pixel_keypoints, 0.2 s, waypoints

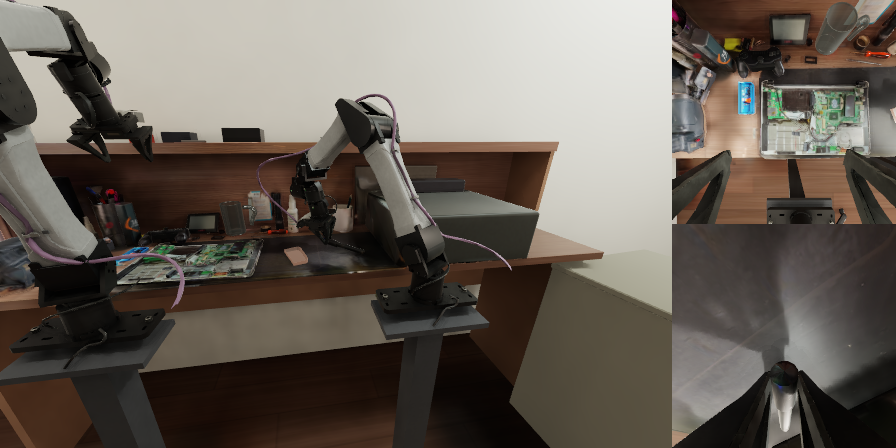R -31 50 798, 22 88 41, 41 -47 79, 19. L -506 -163 576, -6 68 73, 99 -5 13, 90. Camera 338, 0 -95 -32

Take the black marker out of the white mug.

R482480497489531500493525490
